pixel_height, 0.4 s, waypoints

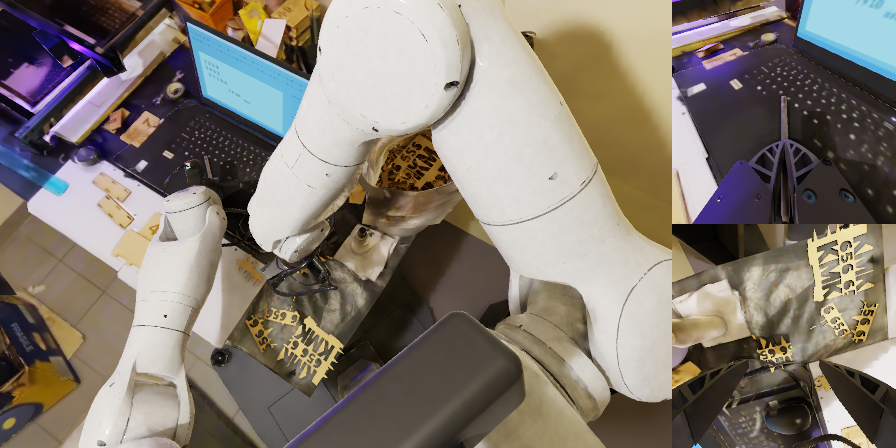R -71 751 176, 0 100 -1, -76 -1 -65, 89. L -294 817 372, -19 77 61, 96 0 30, 7. Camera 848, 0 95 32, 100 0 0

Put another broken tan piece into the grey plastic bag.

R308258011500500500501 L211184032500500500493
